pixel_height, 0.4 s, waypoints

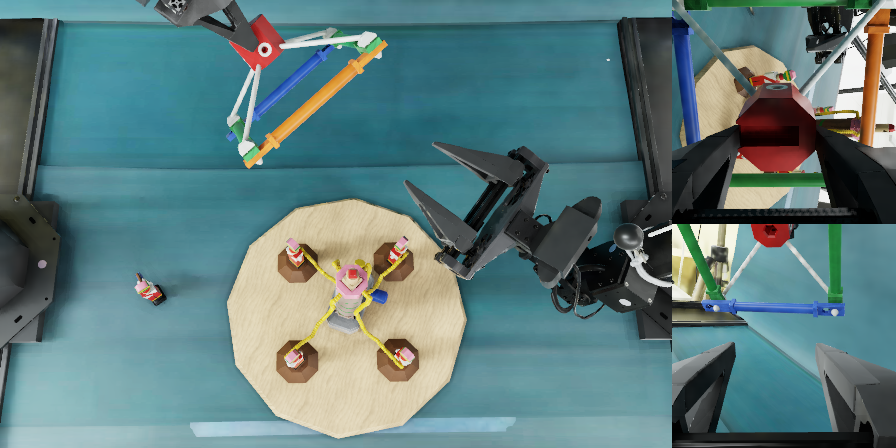R 103 593 236, -81 -21 54, 58 -21 79, 48. L -85 507 343, 79 49 -36, 23 -79 -58, 42. Camera 775, 1 96 28, 100 -1 0

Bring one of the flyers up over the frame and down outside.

R454257130484507492494 L277073271512527524490
